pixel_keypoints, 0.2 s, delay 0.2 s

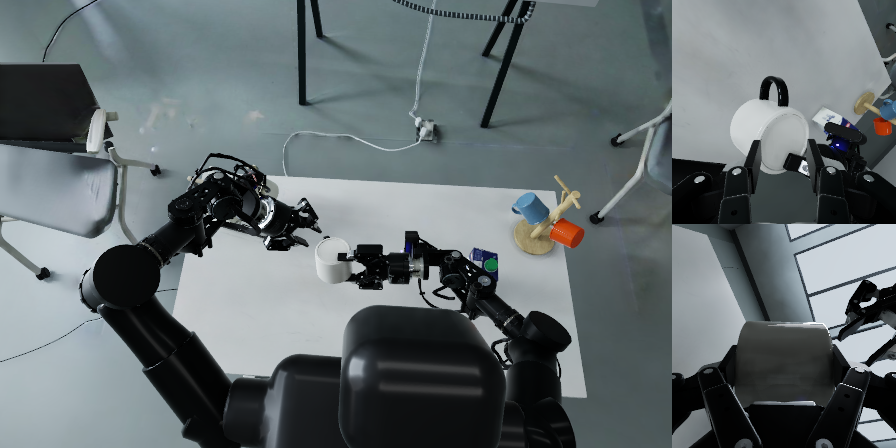R 10 103 1060, -99 0 11, -8 -70 -71, 75. L -58 27 1013, 56 31 77, 68 -70 -22, 41. Camera 1222, -1 -42 -91

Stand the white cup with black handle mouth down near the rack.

R554562486506569485501562501 L456481494491498510466518506
